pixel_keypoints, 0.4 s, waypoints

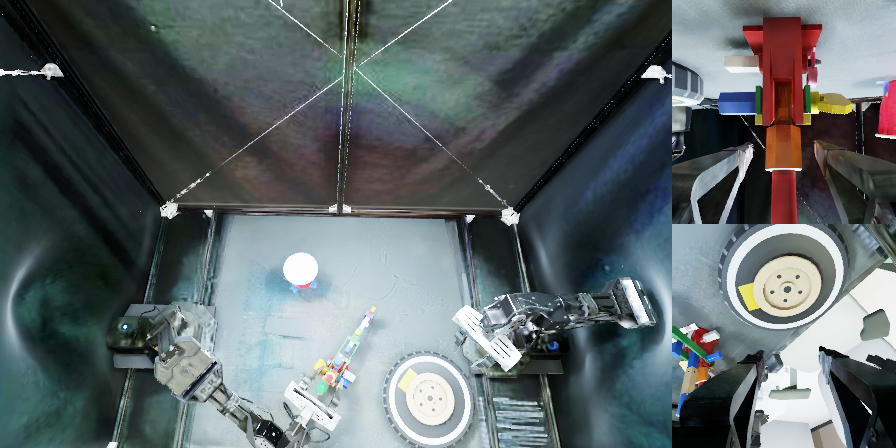R 305 313 933, -16 67 73, 63 64 -45, 42. L -14 407 1064, 49 -51 71, -84 -51 22, 50. Camera 1238, 2 -44 -90

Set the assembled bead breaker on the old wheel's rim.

R651663500618681502640716498 L471783501490721497500731505
